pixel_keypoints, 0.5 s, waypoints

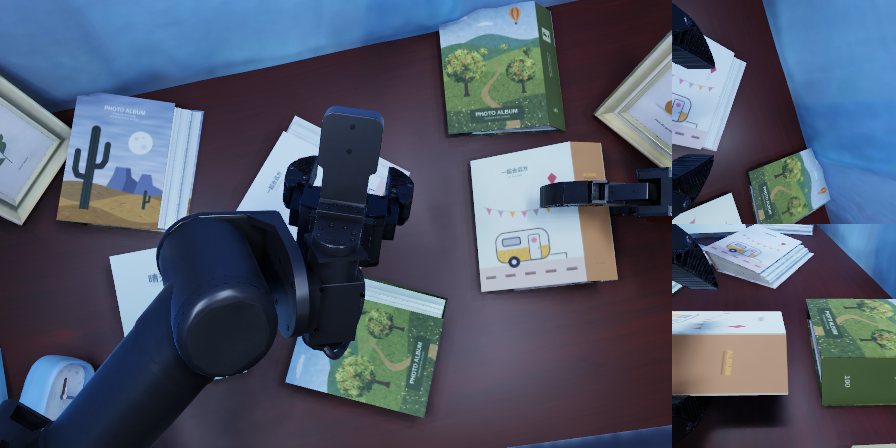R 283 -29 908, -72 3 70, 70 10 71, 81. L 18 -56 787, 10 -44 89, 99 15 -4, 77. Camera 950, 0 -18 -98

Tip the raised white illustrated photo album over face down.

R834459521717459520761473526 L502490500557428500466410499
